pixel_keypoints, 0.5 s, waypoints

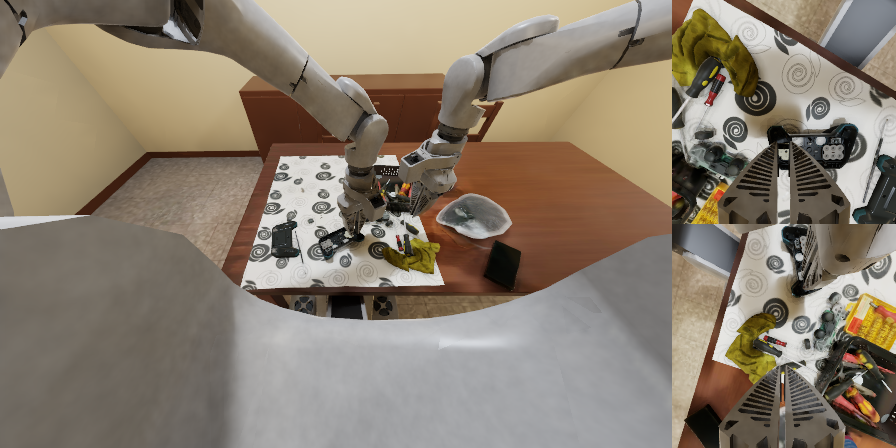R 242 -35 591, 1 64 77, -34 -72 60, 4. L 60 23 647, 1 64 77, -87 38 -30, 16. Base. Head 0 51. Camera 560, -1 -64 -77

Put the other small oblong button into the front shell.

R593436500582489495575478505 L520476512515515513521511508 E500499
